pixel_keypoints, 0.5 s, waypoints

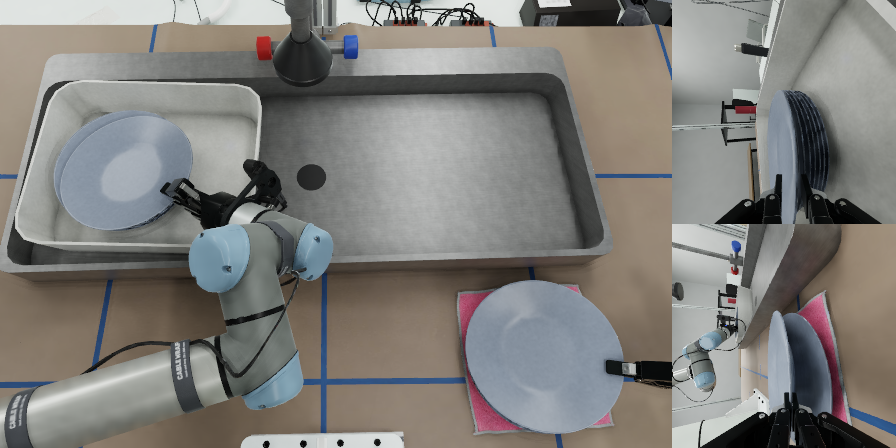R 449 232 700, -90 -3 43, 38 40 83, 4. L -284 -53 758, -81 -31 49, 30 50 81, 24. Camera 801, 2 -35 -94

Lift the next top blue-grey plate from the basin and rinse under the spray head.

R863736501778712484773718517 L384484502341459488334448514
